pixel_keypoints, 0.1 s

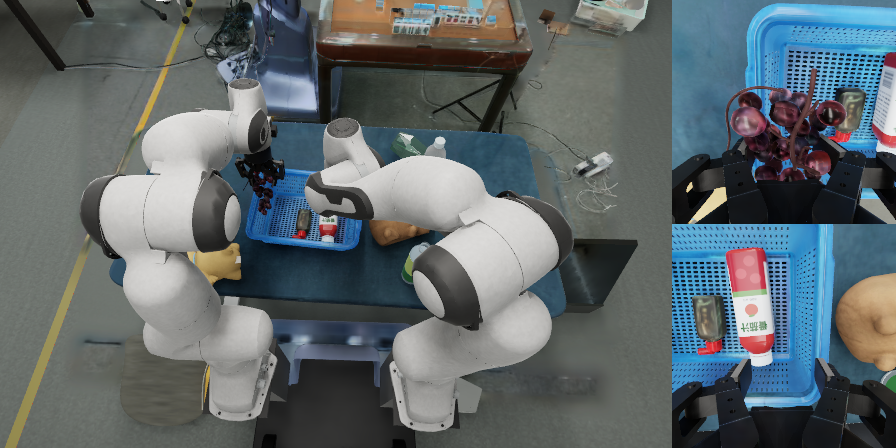R 17 -50 1107, 1 47 88, 99 9 -6, 56. L -217 -123 1155, -1 62 78, 100 6 -3, 50. Camera 1136, 0 -48 -88

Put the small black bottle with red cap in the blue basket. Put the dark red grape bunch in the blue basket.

R527438463509472467539477467 L437394507448441507437440505
